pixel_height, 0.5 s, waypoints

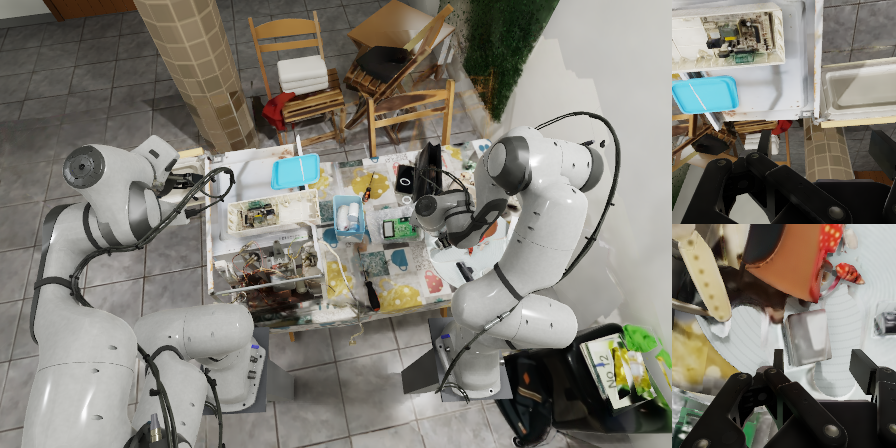R 393 1245 601, 40 91 13, 30 0 -95, 65. L -400 737 507, 0 87 49, -100 3 -6, 88. Camera 1330, -2 88 47, 100 2 0

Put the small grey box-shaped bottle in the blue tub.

R445239075500489497499 L182185593500500500501
